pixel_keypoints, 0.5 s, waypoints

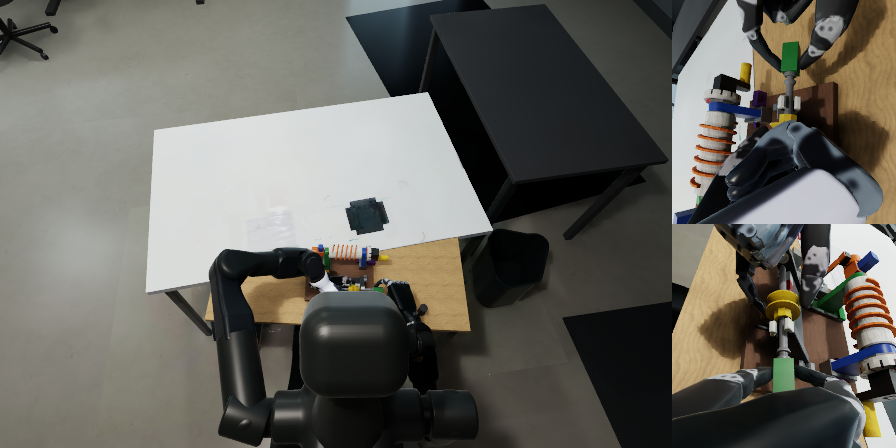R 128 211 1269, -74 -1 67, 3 -100 2, 16, tips -22 108 163, -23 145 179, -27 98 112, -47 103 114, -64 103 107. L 53 207 1270, 53 -21 82, 4 97 22, 34, tips 48 107 158, 50 165 163, 42 111 103, 62 113 95, 77 117 89. Camera 1272, 0 -52 -85

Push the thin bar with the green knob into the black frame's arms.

R568604501535601500536593499t500500500i500499500m500500500 L497617501517600497516591503t500499500i500500500
